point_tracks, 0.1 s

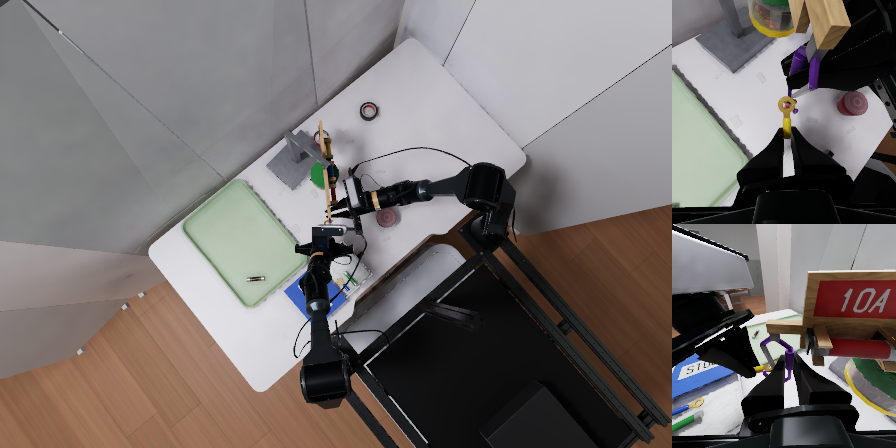R -18 -31 1139, -94 25 22, -23 -96 13, 10. L -26 36 1164, 11 -46 88, 99 1 -12, 9. Camera 1284, 0 -14 -99
0: (369.4, 202.4, 1.112)
1: (331.0, 218.4, 1.137)
2: (328.6, 208.5, 1.141)
10: (321.7, 257.8, 1.058)
11: (332.3, 236.1, 1.162)
12: (322.6, 236.0, 1.166)

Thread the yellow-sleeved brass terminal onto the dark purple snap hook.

0: (369.4, 202.4, 1.112)
1: (330.6, 216.8, 1.137)
2: (329.0, 210.2, 1.140)
10: (322.5, 258.1, 1.058)
11: (332.0, 237.2, 1.164)
12: (325.3, 237.1, 1.166)
